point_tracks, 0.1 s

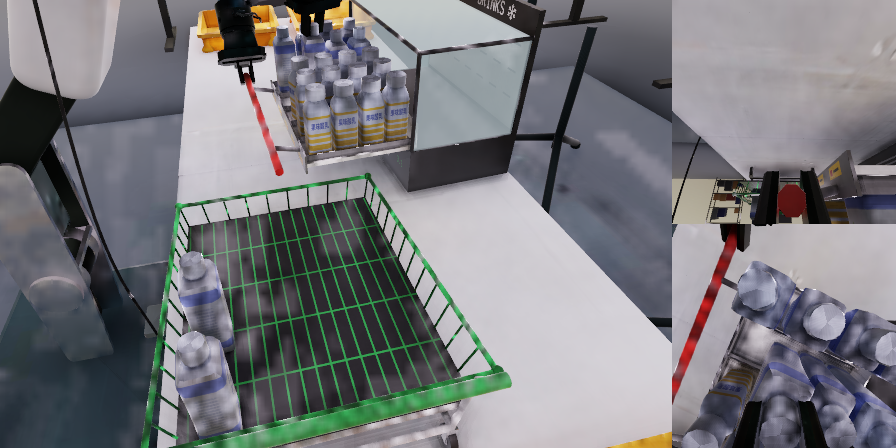R -51 -422 987, -10 66 74, 76 -43 49, 26. L -225 -366 1164, 18 98 9, 96 -19 19, 15. Camera 575, -3 -77 -63
0: (316.0, -32.9, 0.898)
1: (303.7, 29.7, 0.976)
2: (320.5, 24.9, 0.998)
10: (237.7, 30.8, 1.153)
11: (254.1, 78.2, 1.168)
12: (240.3, 80.1, 1.161)

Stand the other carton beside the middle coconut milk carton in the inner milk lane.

0: (316.7, -23.0, 0.909)
1: (309.1, 36.7, 0.993)
2: (316.3, 34.6, 1.003)
10: (237.7, 30.8, 1.153)
11: (251.1, 78.6, 1.166)
12: (243.1, 79.7, 1.162)
